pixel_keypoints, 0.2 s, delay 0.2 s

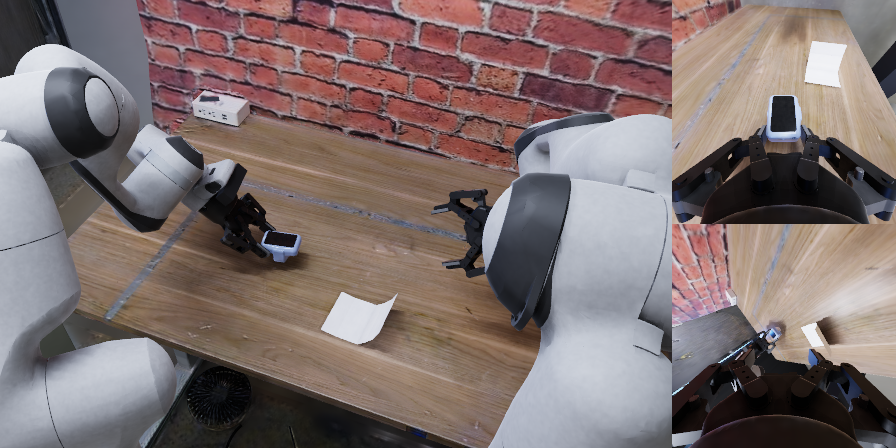R 185 23 1070, -72 15 68, 21 98 1, 85. L -146 36 1279, 70 60 39, -20 68 -70, 50. Camera 981, 0 -71 -70

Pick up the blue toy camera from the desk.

R667505500599478500611562500 L416463450462524457462512441
